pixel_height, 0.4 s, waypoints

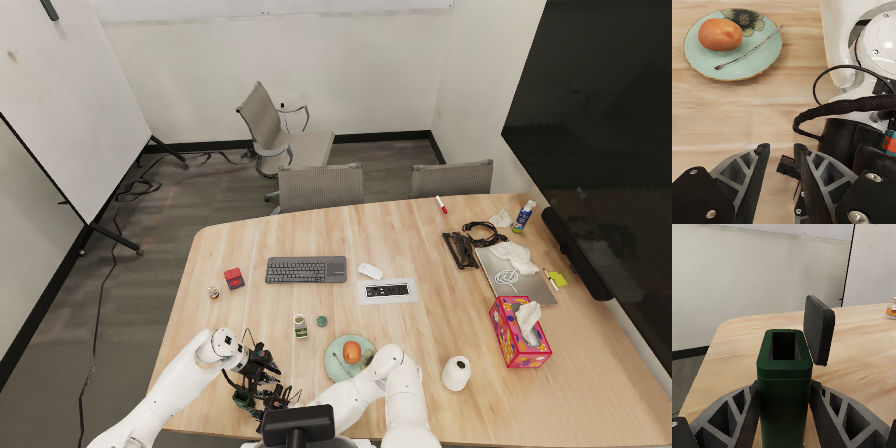R -316 1206 386, -93 21 31, 32 0 95, 32. L -215 1109 429, 56 83 -3, 0 -4 -100, 21. Camera 1248, -2 71 70, 100 3 0

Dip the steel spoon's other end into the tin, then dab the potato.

R248402041500500500490 L320369124503540519508
